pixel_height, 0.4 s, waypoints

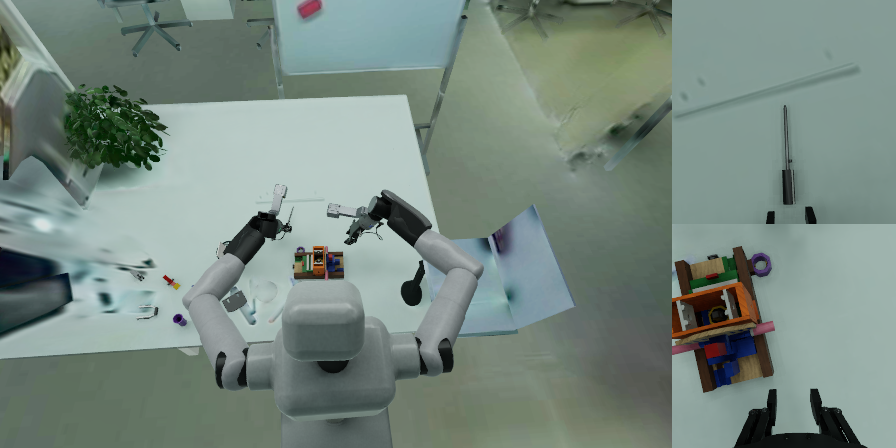R 46 1232 684, -37 92 9, 22 0 97, 33. L -212 1292 757, 8 89 45, 98 1 -19, 31. Camera 1345, 0 86 52, 100 0 0

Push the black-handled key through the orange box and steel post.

R348237113500500500501 L286230015499500499499
